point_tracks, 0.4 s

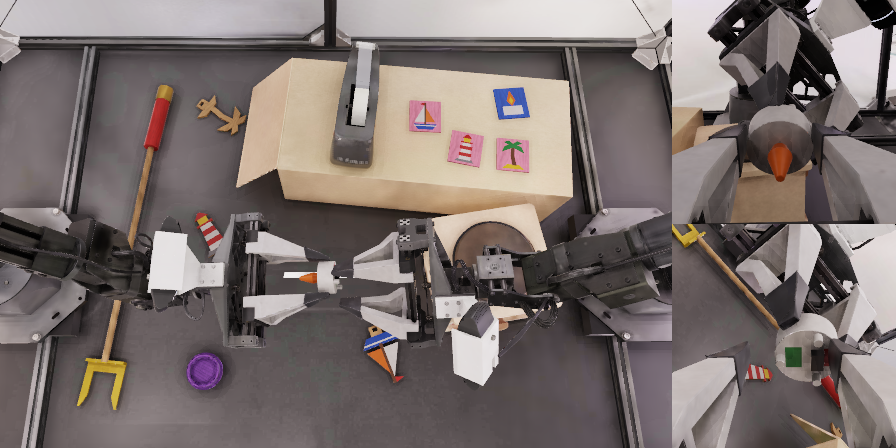R 20 67 582, -98 7 18, -16 -84 -53, 43. L -19 59 577, 99 -5 -14, 0 95 -30, 35. Camera 795, 1 -30 -95
0: (462.4, 277.8, 0.560)
1: (357.1, 304.5, 0.598)
2: (349.3, 261.3, 0.565)
10: (216.6, 280.3, 0.595)
11: (318.8, 301.5, 0.569)
12: (319.1, 253.0, 0.586)

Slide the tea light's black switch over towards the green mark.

0: (457.2, 276.9, 0.558)
1: (351.0, 301.9, 0.593)
2: (344.2, 261.7, 0.563)
10: (216.6, 280.3, 0.595)
11: (318.9, 294.7, 0.571)
12: (319.1, 259.4, 0.583)
